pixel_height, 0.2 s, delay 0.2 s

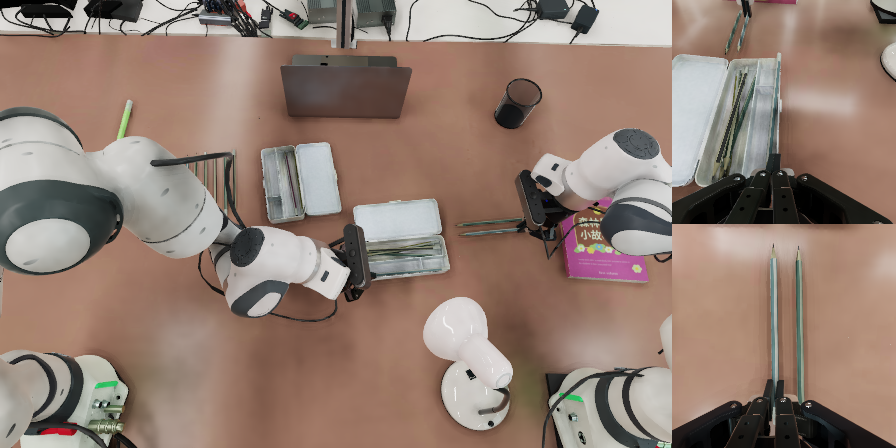R 458 947 400, -16 99 -2, -11 0 99, 6. L 85 926 272, 66 75 7, 10 1 -99, 0. Camera 965, 1 92 39, 100 -1 0

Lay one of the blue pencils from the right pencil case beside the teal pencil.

R526224037500500500512 L368278033499500501501
